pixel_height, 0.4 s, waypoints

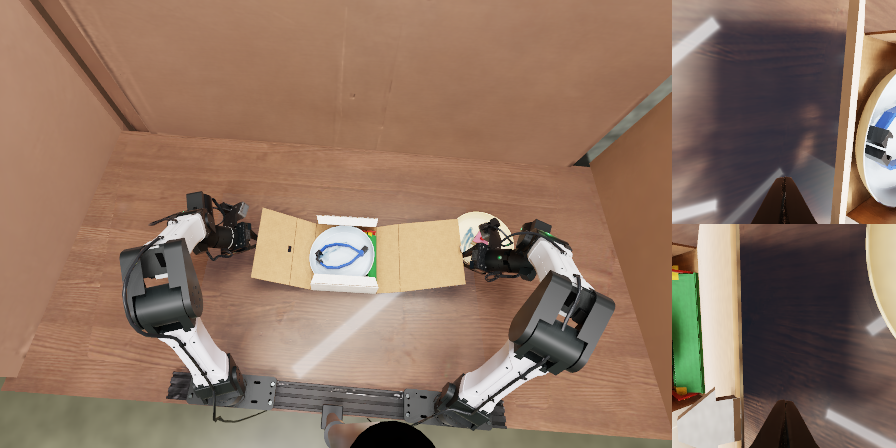R 347 850 315, -59 76 29, 78 62 -3, 0. L -194 870 369, 64 73 22, 75 -66 -2, 0. Camera 932, 2 90 44, 100 -2 0

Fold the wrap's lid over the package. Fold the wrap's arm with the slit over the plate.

R450252132499502503500 L268236102504502501501
